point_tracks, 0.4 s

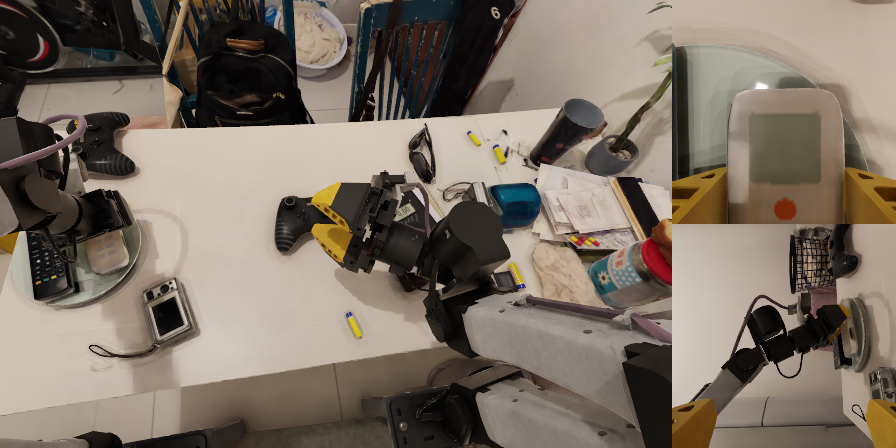R -19 -10 448, -93 -35 11, -8 48 87, 75. L -395 -1 560, -27 10 96, 88 -39 29, 54. Camera 578, 8 -46 -88
0: (407.8, 248.6, 0.435)
1: (323.3, 196.8, 0.407)
2: (320.5, 233.0, 0.490)
10: (61.7, 214.4, 0.445)
11: (121.9, 214.9, 0.570)
12: (74.2, 231.9, 0.549)

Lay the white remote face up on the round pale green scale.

0: (407.8, 248.6, 0.435)
1: (323.4, 196.8, 0.406)
2: (320.5, 232.9, 0.490)
10: (61.7, 214.5, 0.445)
11: (126.0, 213.5, 0.573)
12: (69.6, 233.7, 0.548)
